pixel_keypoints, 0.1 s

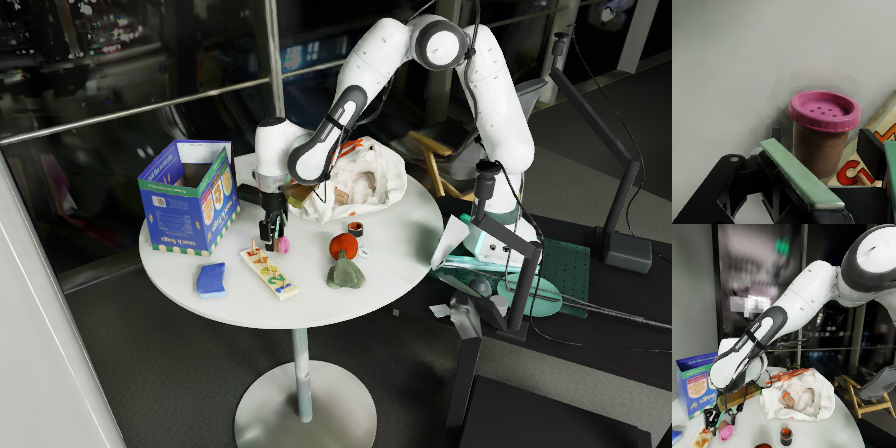R -169 53 1392, -4 89 46, -30 43 -85, 63. Camera 873, -1 -82 -58

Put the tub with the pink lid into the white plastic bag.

R439470500444520498434538503
